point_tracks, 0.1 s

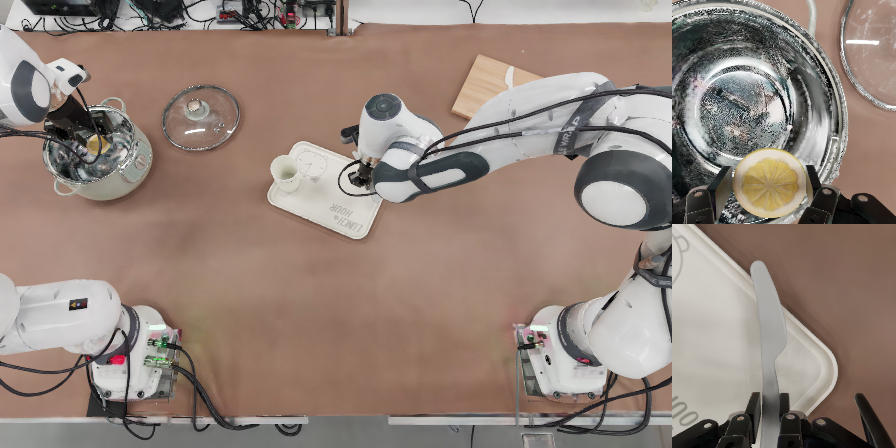R 98 -108 1100, 2 34 94, 94 -32 10, 17. L -611 -211 1022, 1 34 94, 98 -18 5, 59. Camera 1048, -1 -35 -94
0: (374.6, 163.5, 0.988)
1: (365.1, 186.8, 1.099)
2: (377.7, 182.5, 1.102)
10: (67.0, 113.8, 0.909)
11: (113.0, 139.1, 1.024)
12: (81.7, 144.3, 1.020)

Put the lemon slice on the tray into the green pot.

0: (365.3, 174.0, 0.966)
1: (359.4, 195.1, 1.079)
2: (366.7, 194.1, 1.079)
10: (53.1, 108.6, 0.925)
11: (92.0, 135.3, 1.039)
12: (76.9, 138.5, 1.036)
